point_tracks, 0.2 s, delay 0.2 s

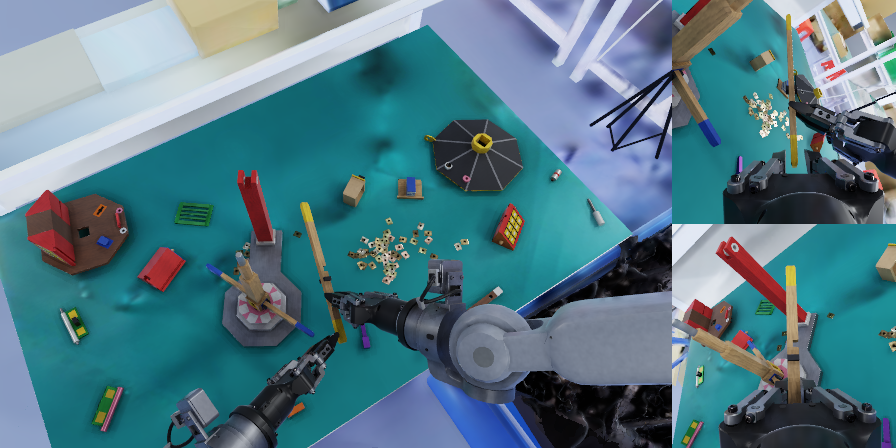R -7 116 768, -63 -9 77, 77 -1 63, 14. L -8 179 735, 54 -46 70, 56 -41 -71, 22. Camera 906, 0 -45 -89
0: (384.1, 312.8, 0.675)
1: (323.6, 296.6, 0.757)
2: (339.7, 294.5, 0.778)
10: (282.6, 394.4, 0.651)
11: (338.2, 335.9, 0.720)
12: (323.4, 342.3, 0.750)

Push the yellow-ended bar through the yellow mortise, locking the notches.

0: (384.1, 312.7, 0.675)
1: (327.0, 296.2, 0.762)
2: (336.6, 294.9, 0.774)
10: (289.5, 384.8, 0.664)
11: (343.5, 328.1, 0.733)
12: (328.5, 334.7, 0.763)
